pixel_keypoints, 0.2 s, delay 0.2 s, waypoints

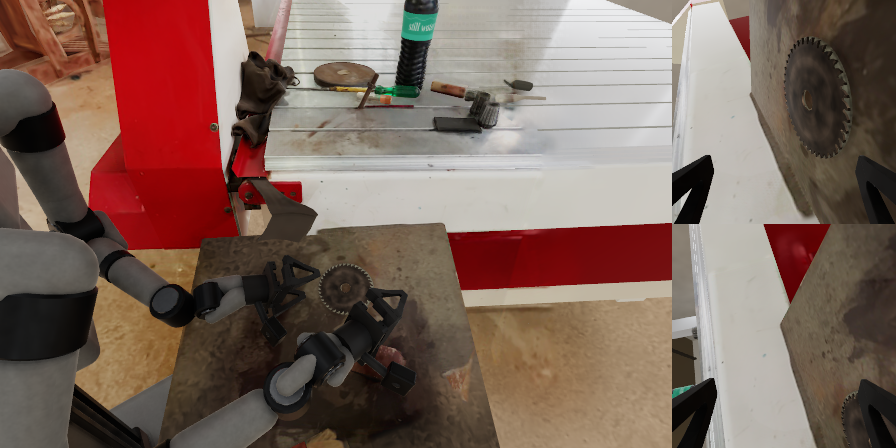R 99 158 622, 69 -27 67, -28 75 60, 90. L -60 126 715, 88 0 48, -38 62 69, 89. Camera 599, 2 -72 -69

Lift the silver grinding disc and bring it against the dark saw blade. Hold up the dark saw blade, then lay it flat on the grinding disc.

R510681499567600497544657502 L411599507460611507477571500
